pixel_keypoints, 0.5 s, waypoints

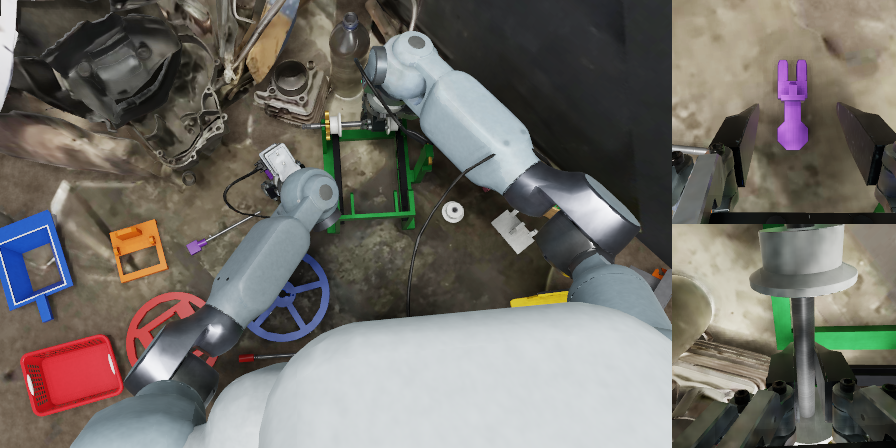R 56 -207 1124, -19 13 97, 5 99 -13, 12. L -128 -107 1186, -29 -20 94, 80 -58 12, 51. Camera 1194, 0 -22 -98

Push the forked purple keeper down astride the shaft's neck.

R542325511526348509527362510 L453438500454415500430440500
